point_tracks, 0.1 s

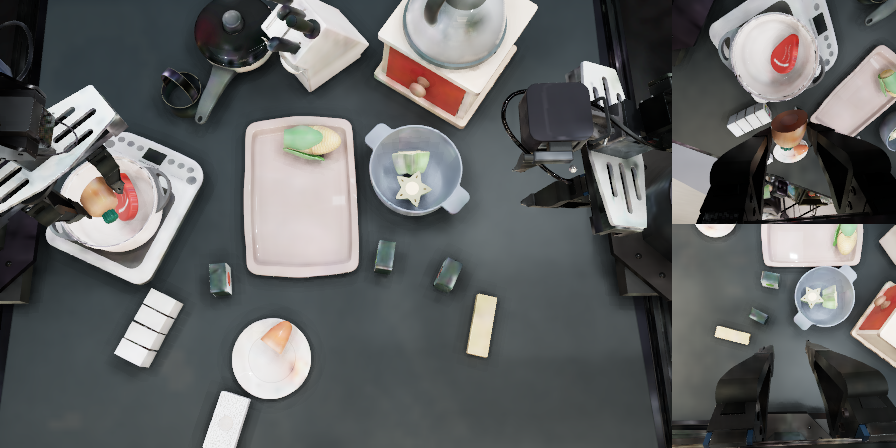R 192 -40 604, -48 25 84, -6 -96 26, 29. L -247 -26 625, 5 25 97, 75 -65 13, 32. Camera 787, -1 -26 -97
0: (634.9, 139.6, 0.503)
1: (531.4, 207.3, 0.598)
2: (524.5, 161.2, 0.611)
10: (35.4, 157.2, 0.509)
11: (117.5, 183.0, 0.628)
12: (77.1, 215.3, 0.621)

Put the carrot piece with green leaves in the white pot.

0: (634.9, 139.7, 0.503)
1: (531.4, 207.6, 0.598)
2: (524.5, 161.0, 0.611)
10: (3.5, 122.5, 0.537)
11: (67.7, 161.2, 0.655)
12: (55.9, 175.9, 0.651)
